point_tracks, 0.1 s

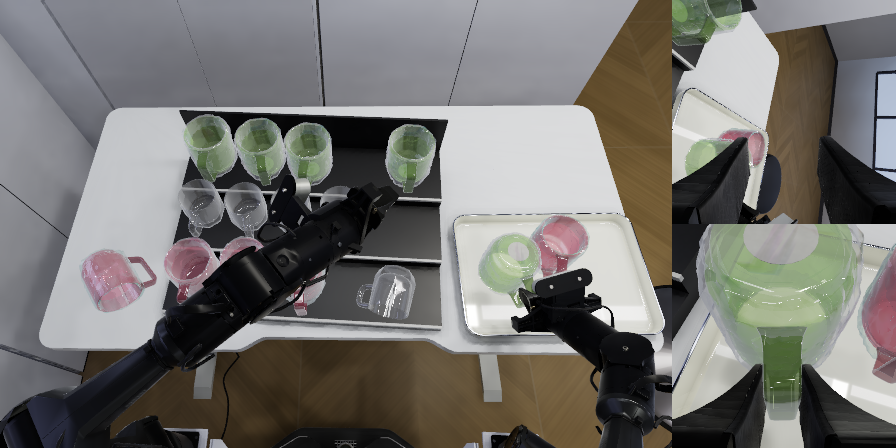R 338 120 794, -17 -27 95, 96 -25 11, 18. L 57 -25 614, 65 -39 65, 39 -57 -73, 38. Camera 881, -2 -46 -89
0: (577.6, 327.2, 0.680)
1: (520.9, 296.4, 0.792)
2: (540.9, 290.7, 0.796)
10: (318.5, 243.1, 0.535)
11: (389.1, 191.9, 0.592)
12: (369.3, 217.8, 0.635)

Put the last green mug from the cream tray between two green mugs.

0: (577.8, 327.0, 0.680)
1: (525.8, 294.9, 0.793)
2: (536.4, 291.8, 0.795)
10: (309.0, 246.5, 0.526)
11: (383.8, 191.5, 0.576)
12: (368.4, 220.6, 0.619)
